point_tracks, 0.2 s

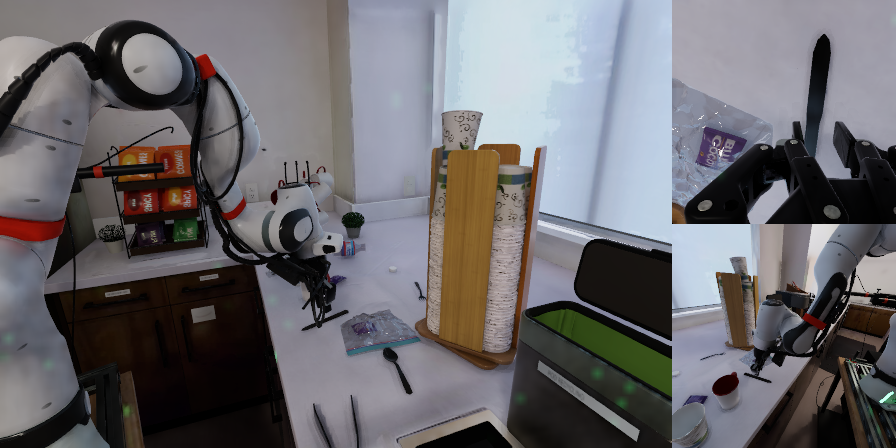R -34 223 910, 19 91 36, -58 -19 79, 33. Camera 512, -4 -96 -27
0: (314.2, 267.5, 0.867)
1: (329.0, 309.4, 0.889)
2: (318.3, 302.0, 0.931)

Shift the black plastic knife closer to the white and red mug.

0: (315.7, 276.1, 0.879)
1: (330.0, 317.3, 0.902)
2: (319.4, 309.5, 0.943)
